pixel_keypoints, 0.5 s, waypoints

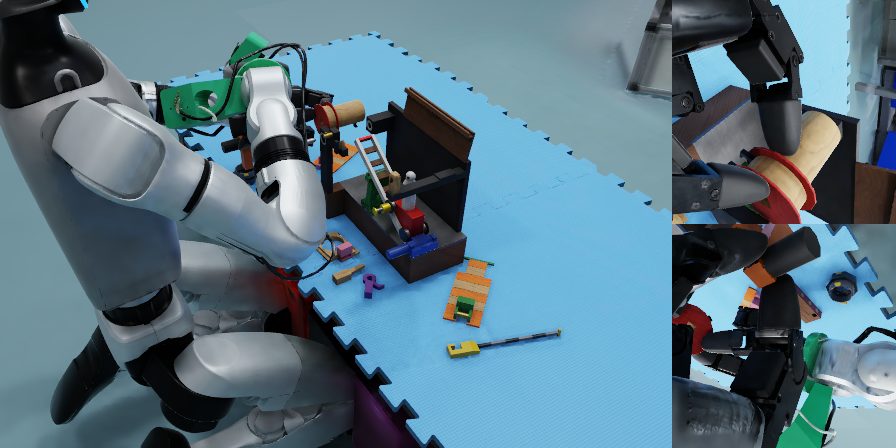R -128 -115 917, -3 76 65, -46 -59 66, 12, tips 8 77 123, 4 99 117, -42 46 51. L -27 -172 1022, 62 30 -73, -78 35 -52, 17, tips -4 -77 127, -5 -101 122, -46 -48 60. Camera 655, 0 -79 -62

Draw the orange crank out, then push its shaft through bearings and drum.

R403259500411381505406371496t500499500i500500500m500500500 L440318498477340503488335494t500500500i500500500
